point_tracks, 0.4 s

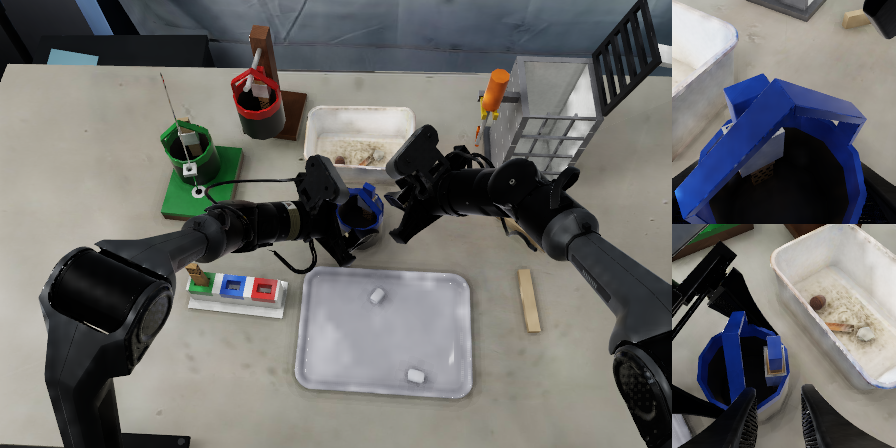R 90 -47 814, -53 -6 85, 60 -74 32, 23. L 35 -15 890, 76 -8 65, 44 80 -41, 74. Camera 850, -3 -44 -90
0: (457.8, 193.1, 0.713)
1: (390.2, 202.4, 0.807)
2: (406.9, 181.1, 0.821)
10: (297.1, 220.0, 0.811)
11: (371.9, 238.3, 0.870)
12: (344.7, 191.1, 0.909)

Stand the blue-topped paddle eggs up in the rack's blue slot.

0: (440.5, 186.4, 0.741)
1: (374.7, 199.0, 0.832)
2: (389.5, 178.3, 0.847)
10: (297.0, 219.8, 0.812)
11: (368.1, 231.9, 0.875)
12: (348.0, 196.8, 0.904)
